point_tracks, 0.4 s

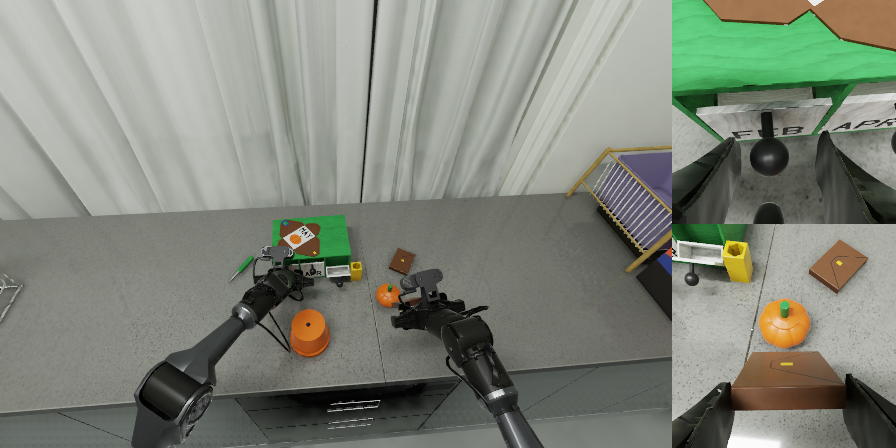R 175 179 749, -18 -2 98, 97 -19 17, 58. L -131 144 934, 3 -1 100, 100 3 -3, 39. Camera 854, 0 -66 -75
0: (440.1, 320.1, 0.631)
1: (397.9, 308.0, 0.742)
2: (430.1, 300.0, 0.755)
10: (280.5, 283.7, 0.814)
11: (299.5, 276.0, 0.933)
12: (278.5, 275.1, 0.935)

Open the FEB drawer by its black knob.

0: (439.8, 315.8, 0.638)
1: (398.5, 303.5, 0.748)
2: (426.0, 297.0, 0.762)
10: (279.6, 283.1, 0.810)
11: (298.2, 275.3, 0.929)
12: (277.3, 274.5, 0.931)
